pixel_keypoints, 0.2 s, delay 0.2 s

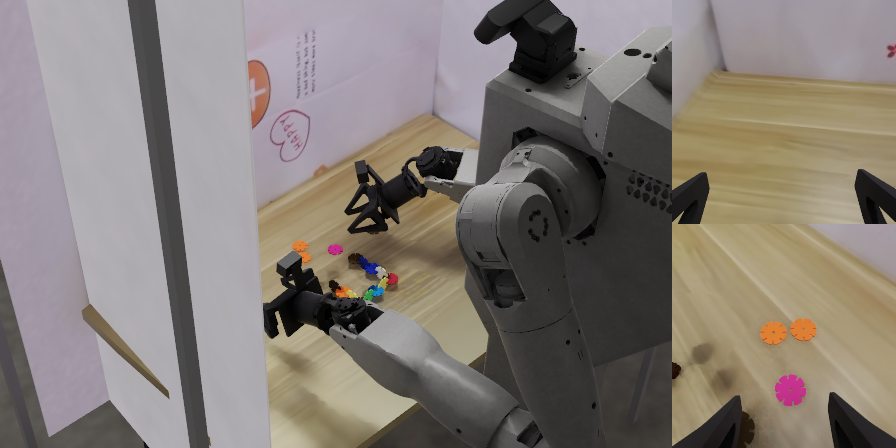R 33 -9 2244, -81 50 32, -9 -64 76, 53. L -123 133 2004, -72 -16 68, 65 -50 58, 89. Camera 1542, 0 -76 -65

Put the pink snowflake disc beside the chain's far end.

R546442511513519504498486505 L479628500
